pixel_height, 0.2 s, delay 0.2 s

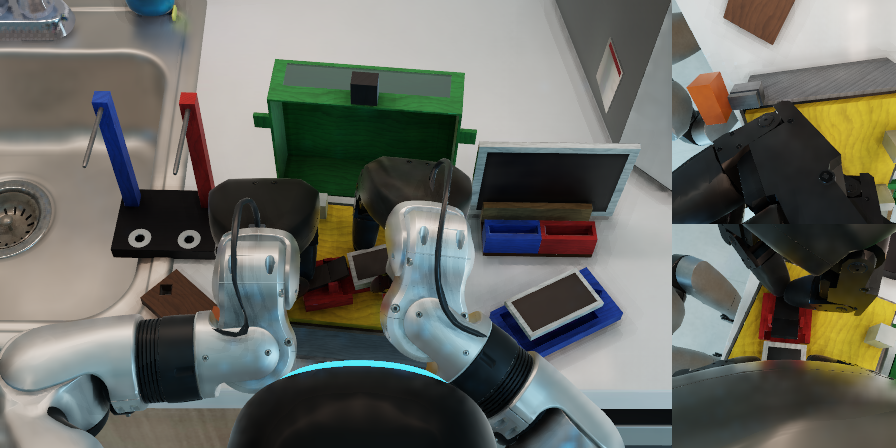R 19 675 452, -44 89 -13, -28 0 96, 33, tips -43 63 121, -39 103 116, -61 44 48. L -45 677 437, 30 95 -10, 26 1 96, 0, tips 35 86 117, 35 91 113, 60 45 48. Camera 757, -1 81 59, 100 2 0

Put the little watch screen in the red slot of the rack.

R384248103501499501486t500500500i500501500 L296279082501500500500t500500500i500500500
